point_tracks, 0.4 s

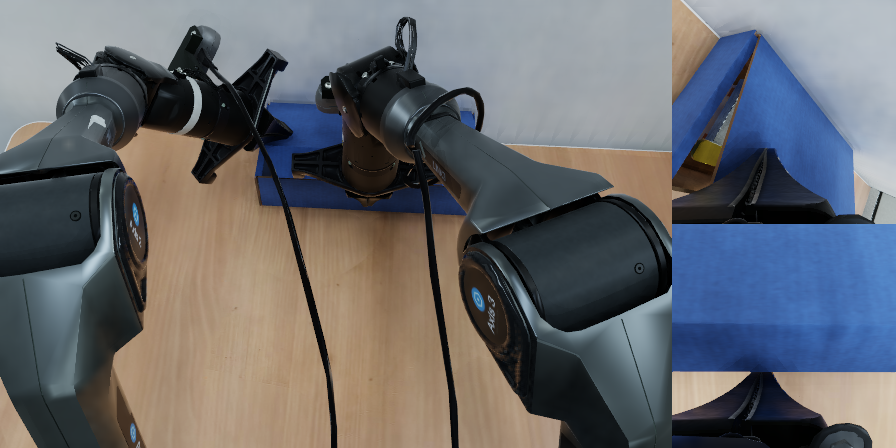R 37 -36 727, 2 33 94, 100 5 -4, 0. L -67 -113 738, 57 2 82, 55 -75 -36, 0. Camera 655, 0 -56 -83
0: (371.4, 146.3, 0.614)
1: (359.4, 192.6, 0.728)
2: (376.6, 193.4, 0.727)
10: (203.7, 110.8, 0.639)
11: (283.7, 121.5, 0.734)
12: (274.9, 135.2, 0.742)

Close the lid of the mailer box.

0: (371.8, 131.4, 0.620)
1: (358.8, 176.9, 0.735)
2: (375.9, 177.7, 0.734)
10: (202.2, 102.2, 0.633)
11: (283.8, 114.8, 0.728)
12: (274.8, 128.7, 0.735)
